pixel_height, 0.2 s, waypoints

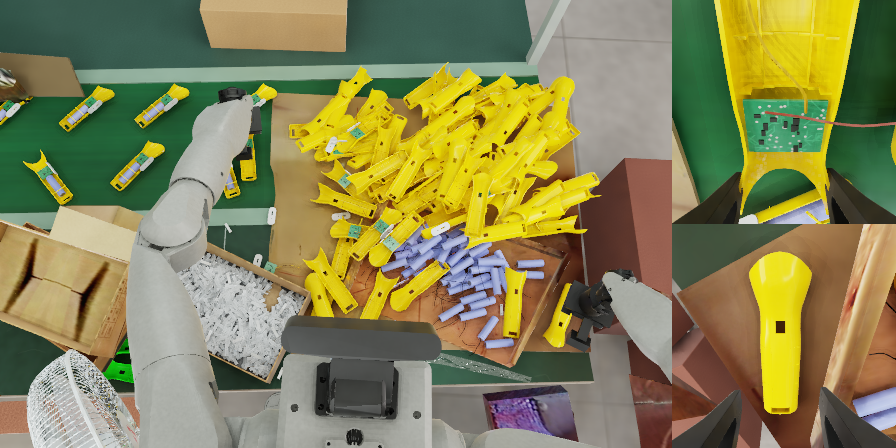R 553 1301 292, 0 100 0, -89 0 46, 45. L -243 1370 811, -2 97 24, -99 1 -11, 47. Camera 1391, 0 93 36, 100 0 0

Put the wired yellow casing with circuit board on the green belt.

R576312090499500500501 L244133013499499500489
